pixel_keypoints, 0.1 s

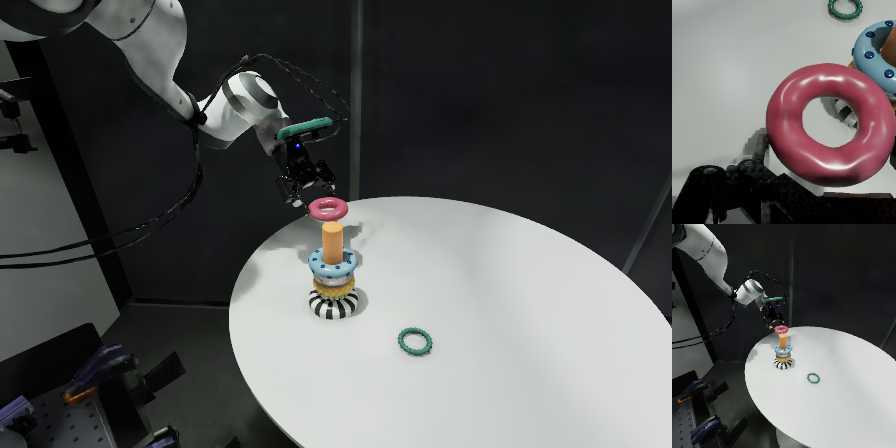R -32 -37 798, 51 86 -4, -68 37 -63, 86. Camera 512, -2 -87 -49

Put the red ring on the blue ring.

R458392441500452439469473442
